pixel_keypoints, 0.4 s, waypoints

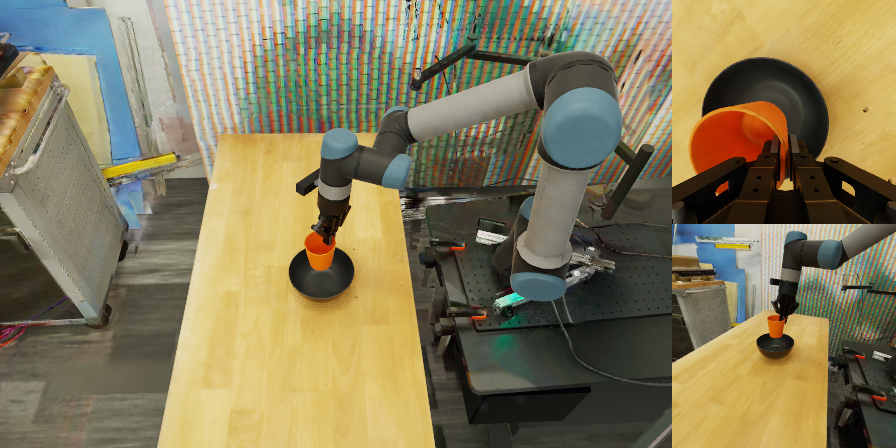R -16 33 1262, -8 71 69, 63 -50 59, 6. Camera 1140, 0 -65 -76

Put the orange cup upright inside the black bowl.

R497484513491539514496533510
